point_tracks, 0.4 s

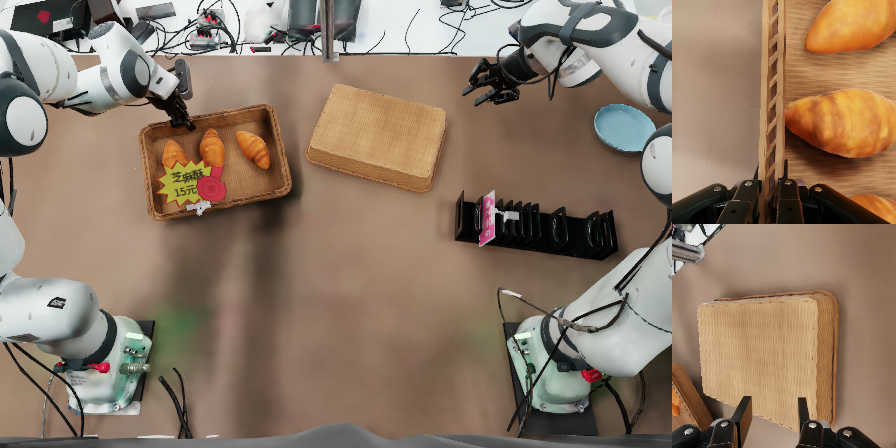R 351 -328 1075, -51 22 83, 81 46 36, 40. L -431 -294 1237, 26 39 88, 24 86 -46, 13. Camera 1075, 0 -43 -90
0: (512.9, 71.6, 0.975)
1: (464.7, 89.5, 1.064)
2: (480.7, 102.8, 1.086)
10: (165.0, 97.8, 1.132)
11: (190.8, 128.8, 1.230)
12: (189.9, 120.5, 1.245)

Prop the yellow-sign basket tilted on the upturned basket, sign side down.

0: (512.8, 71.6, 0.975)
1: (464.6, 89.4, 1.064)
2: (480.8, 103.0, 1.086)
10: (174.8, 104.3, 1.087)
11: (200.1, 132.0, 1.193)
12: (199.8, 126.2, 1.201)
